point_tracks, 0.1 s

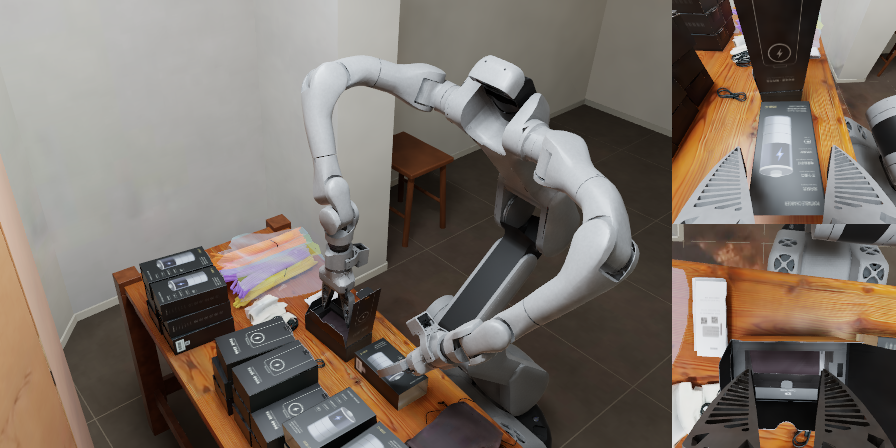R 5 252 1870, -2 81 58, 65 45 -61, 89. L 162 355 1708, -40 32 86, 80 -34 49, 113. Base. Head 0 49. Camera 1353, 0 -83 -56
0: (338.6, 281.0, 1.800)
1: (325.2, 303.6, 1.903)
2: (350.8, 324.2, 1.837)
10: (423.0, 355.5, 1.605)
11: (418.6, 351.2, 1.741)
12: (379.2, 373.9, 1.675)
base: (0.000, 0.000, 0.000)
head: (0.000, 0.858)

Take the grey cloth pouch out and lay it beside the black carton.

0: (338.8, 281.3, 1.800)
1: (325.4, 303.9, 1.903)
2: (351.2, 324.6, 1.836)
10: (423.0, 355.5, 1.605)
11: (418.8, 351.1, 1.741)
12: (379.0, 374.0, 1.675)
head: (0.000, 0.855)
